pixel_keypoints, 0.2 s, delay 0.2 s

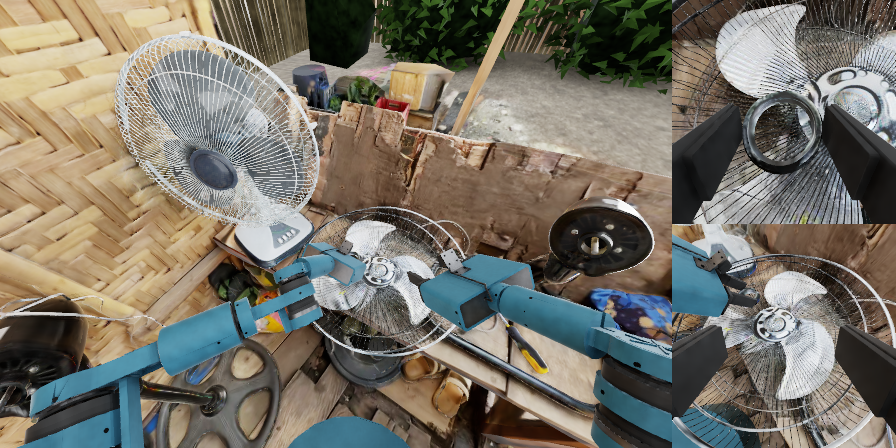R 194 96 480, -27 -6 96, 90 -37 23, 72. L 45 101 681, 44 4 90, 82 39 -42, 52. Camera 727, -7 -65 -76

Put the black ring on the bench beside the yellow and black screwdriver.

R641597500 L497558491525559496506545490
